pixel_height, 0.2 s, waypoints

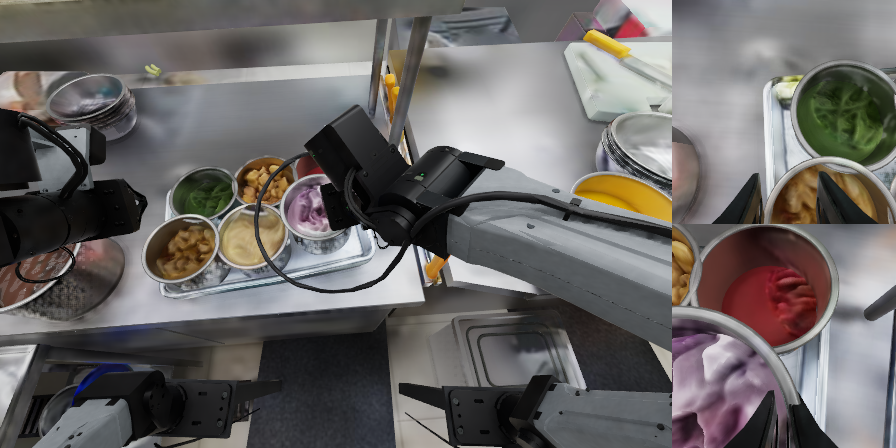R 15 391 261, -18 78 60, 95 -1 30, 9. L -309 343 219, -12 76 64, 98 0 18, 32. Camera 551, -1 88 47, 100 1 0

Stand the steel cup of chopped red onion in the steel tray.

R339198147499502500491 L127203208500500500501
